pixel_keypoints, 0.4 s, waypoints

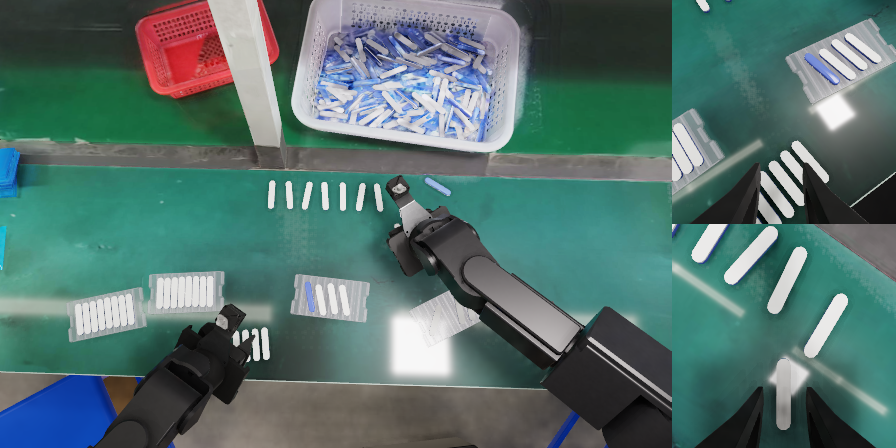R 114 18 907, -21 -8 97, 84 -52 14, 28. L -139 163 817, 36 -29 89, 83 54 -16, 28. Camera 896, 0 -28 -96

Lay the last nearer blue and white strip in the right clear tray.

R597532508557532507583507508 L358732500420681500392651501
